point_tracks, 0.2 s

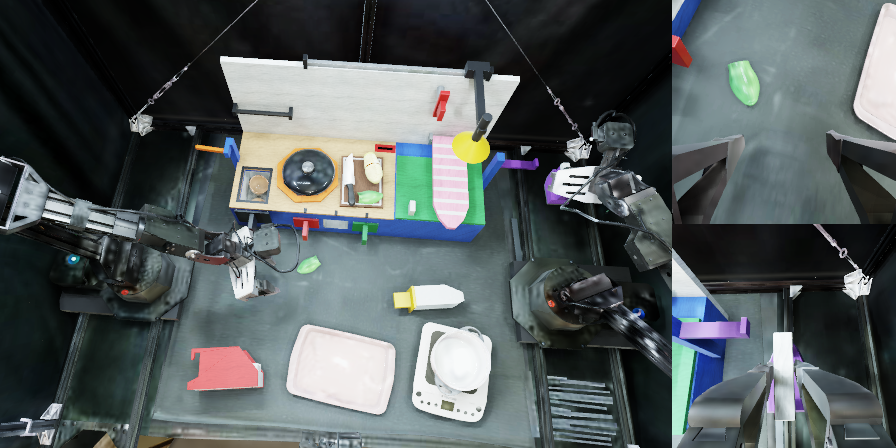R 472 -96 864, 3 -31 95, 100 8 -1, 14. L -139 115 933, 57 36 74, 17 83 -54, 61. Camera 990, 1 -38 -93
0: (600.5, 190.7, 0.750)
1: (558.9, 176.3, 0.864)
2: (575.8, 177.7, 0.864)
10: (232.0, 260.2, 0.845)
11: (274.9, 293.0, 0.911)
12: (271.4, 260.3, 0.955)

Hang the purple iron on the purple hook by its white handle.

0: (591.8, 172.7, 0.773)
1: (555.7, 160.8, 0.887)
2: (565.2, 161.8, 0.887)
10: (232.0, 260.2, 0.845)
11: (275.0, 292.9, 0.911)
12: (271.5, 260.2, 0.955)
